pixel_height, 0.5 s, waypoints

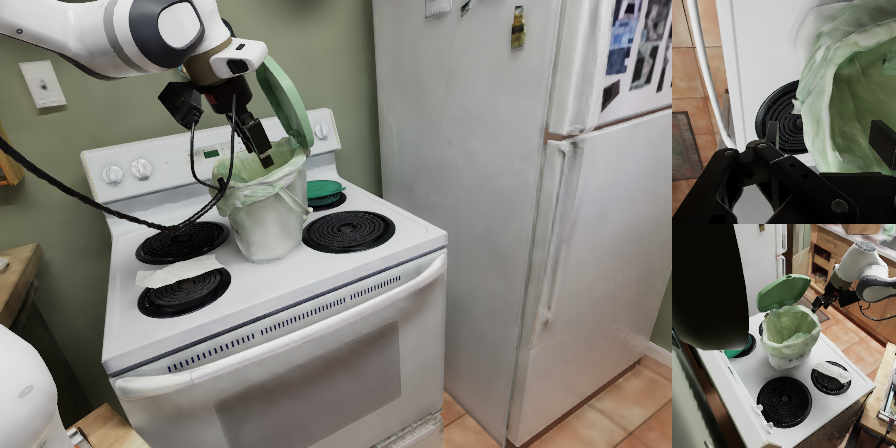R -167 178 713, 16 93 32, -51 -20 84, 75. Camera 437, -4 43 90, 99 10 0

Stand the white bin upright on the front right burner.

R274185191500500500501
